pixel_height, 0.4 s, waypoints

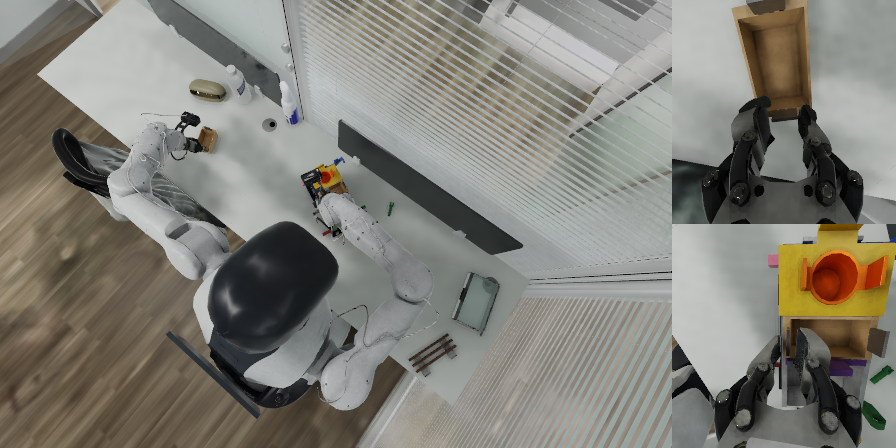R -47 1127 357, -24 86 45, 88 0 47, 17. L -586 1242 617, 13 94 31, 93 -1 -36, 29. Camera 1312, 1 98 22, 100 -1 0

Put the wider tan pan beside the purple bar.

R322197200501500500503 L196145097500501501471
